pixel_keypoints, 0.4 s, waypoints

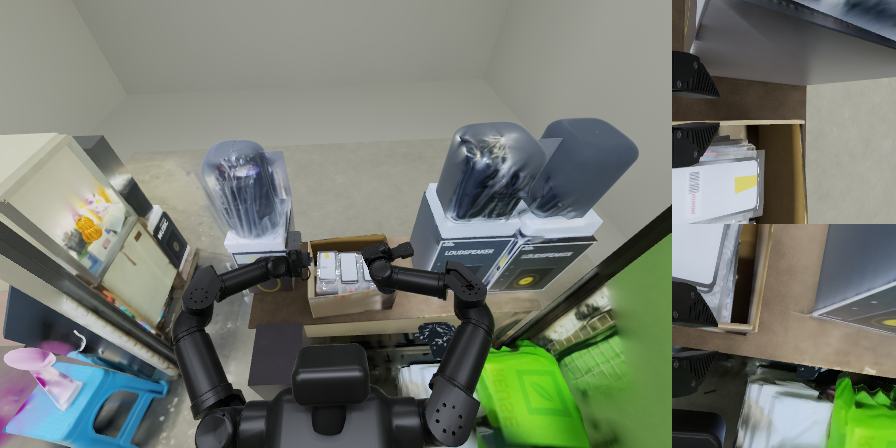R 215 245 1150, 29 56 77, 23 74 -63, 23. L -144 163 1261, -2 14 99, 100 -6 3, 24. Camera 1329, -3 -66 -75

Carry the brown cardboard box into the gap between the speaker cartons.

R562584461559589478571614457 L460574443474572448454574448
